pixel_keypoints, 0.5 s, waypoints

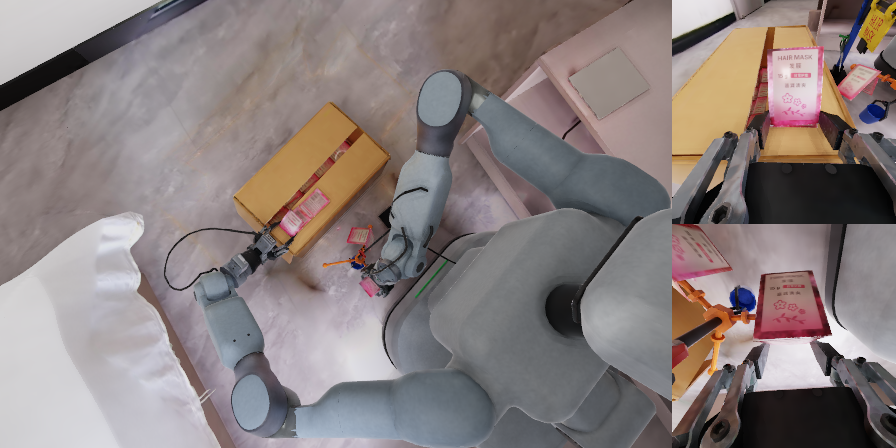R 106 196 1047, -18 40 90, 66 72 -19, 59. L -150 14 1060, 58 -55 60, 72 69 -6, 59. Camera 1285, 0 -13 -99

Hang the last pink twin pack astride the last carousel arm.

R542576529527584522535598530 L426542502460521503445498503
